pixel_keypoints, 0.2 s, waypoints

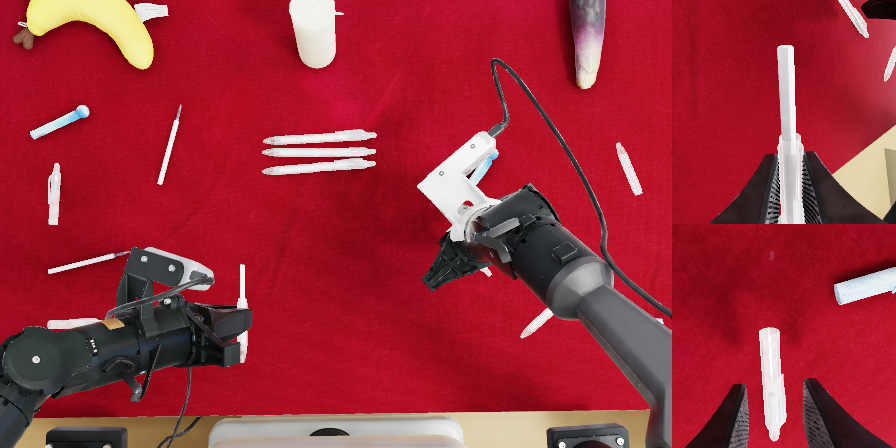R 163 18 802, 1 6 100, 76 -65 4, 26. L -108 101 699, 68 -10 73, 74 14 -66, 10. Camera 853, -1 -5 -100

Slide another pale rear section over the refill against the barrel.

R651518504616545503645505503 L302678500407642505396636495
